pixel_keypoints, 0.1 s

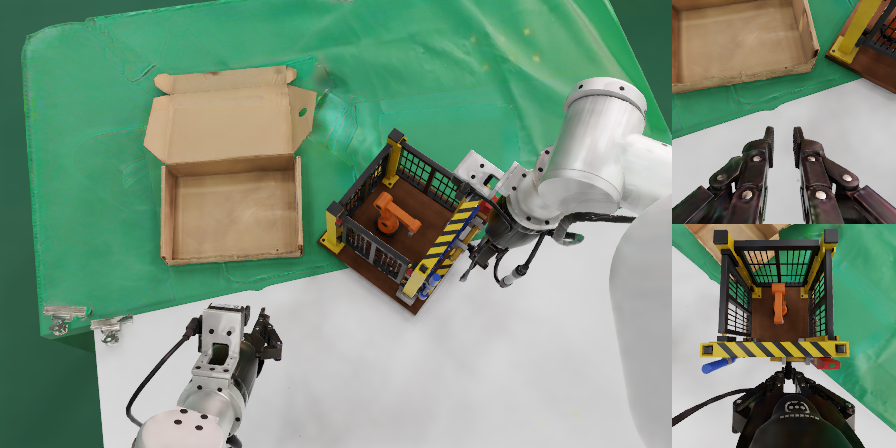R 233 47 918, -4 32 95, 63 -73 27, 15. L -124 141 866, 6 -27 96, 99 10 -4, 17. Camera 988, 0 -33 -94

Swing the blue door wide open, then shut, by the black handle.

R668507500640548502647535497 L401696500429640500408637500
